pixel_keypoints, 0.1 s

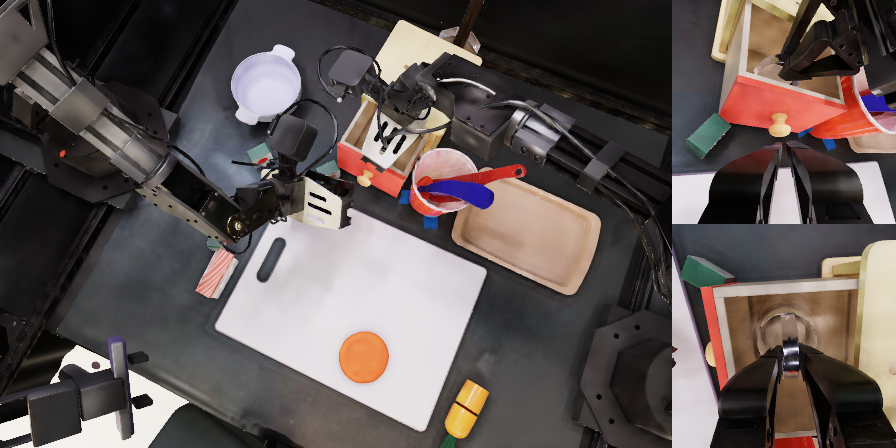R 73 -130 686, -19 11 98, 52 -83 19, 11. L 18 -57 663, 67 -29 68, 74 32 -59, 2. Camera 717, 0 -23 -97

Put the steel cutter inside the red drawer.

R574337507544385507550369504 L453475500518447498506440502
